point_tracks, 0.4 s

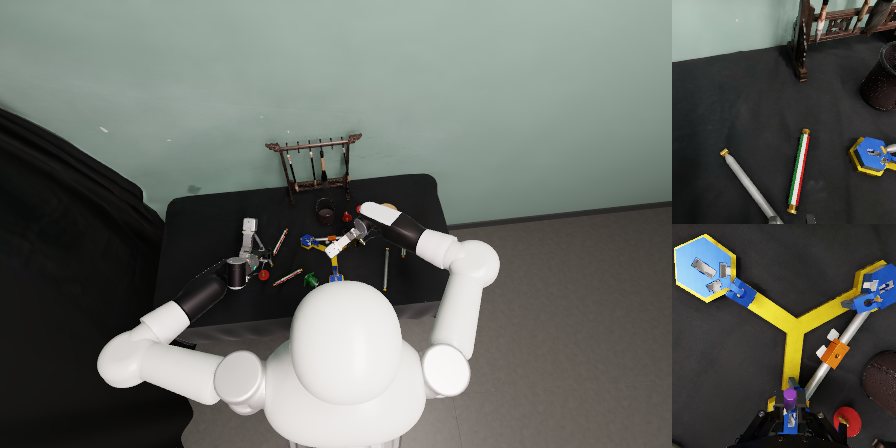R 47 75 1272, -25 35 91, -61 -78 13, 11. L -277 103 1245, 14 -20 97, 99 9 -12, 27. Camera 1267, -2 -44 -90
0: (356.9, 233.2, 1.163)
1: (350.2, 245.9, 1.270)
2: (345.4, 239.8, 1.274)
10: (253.0, 259.9, 1.128)
11: (270.7, 251.0, 1.242)
12: (259.1, 249.7, 1.247)

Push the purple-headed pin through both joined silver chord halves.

0: (360.4, 229.4, 1.180)
1: (345.6, 241.8, 1.275)
2: (343.5, 237.3, 1.279)
10: (256.0, 258.5, 1.139)
11: (270.7, 249.5, 1.256)
12: (258.6, 250.2, 1.258)
